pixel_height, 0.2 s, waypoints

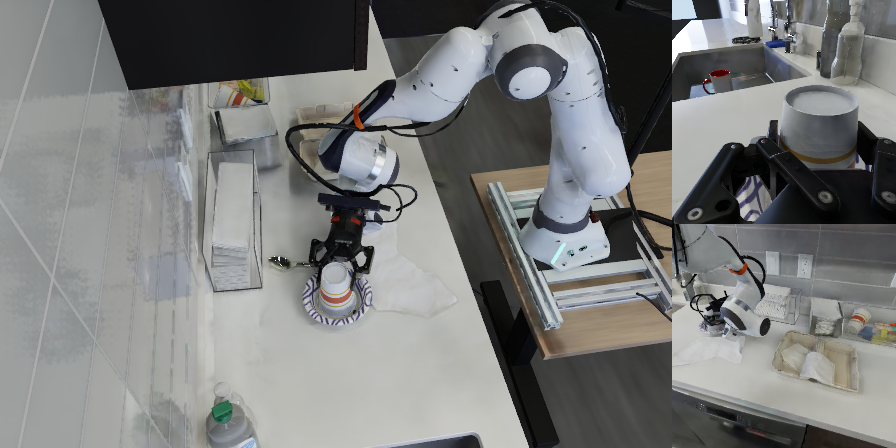R -4 1027 681, -18 19 -96, -98 7 20, 70. Camera 1284, 0 77 64, 100 0 0

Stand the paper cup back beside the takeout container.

R334289245500500499499
